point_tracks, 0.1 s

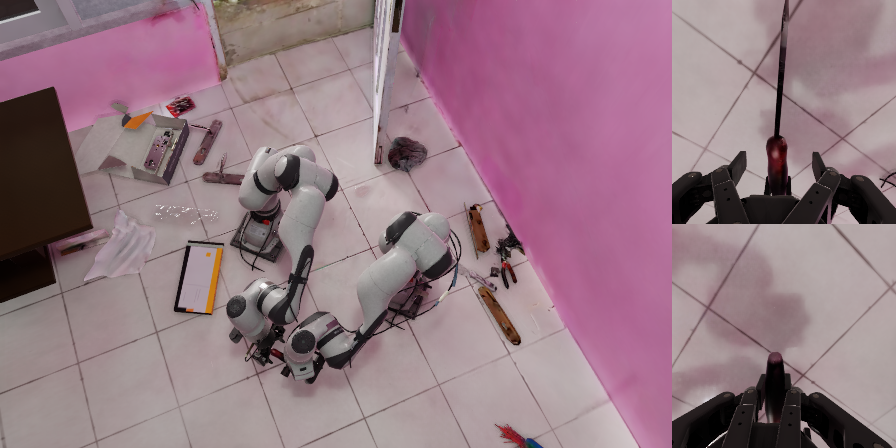R -153 474 2019, -17 38 91, -47 78 -41, 25. L -205 442 2026, 26 56 79, 48 -78 39, 79. Camera 2214, 1 -45 -90
0: (295.2, 355.5, 1.910)
1: (295.0, 356.1, 2.028)
2: (288.3, 367.6, 2.010)
10: (264.1, 337.8, 1.932)
11: (284.0, 339.5, 2.046)
12: (269.0, 364.5, 2.007)

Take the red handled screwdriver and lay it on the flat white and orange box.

0: (295.6, 354.4, 1.903)
1: (293.9, 357.6, 2.017)
2: (290.8, 362.7, 2.009)
10: (264.3, 337.2, 1.934)
11: (284.0, 338.8, 2.049)
12: (269.1, 363.9, 2.009)
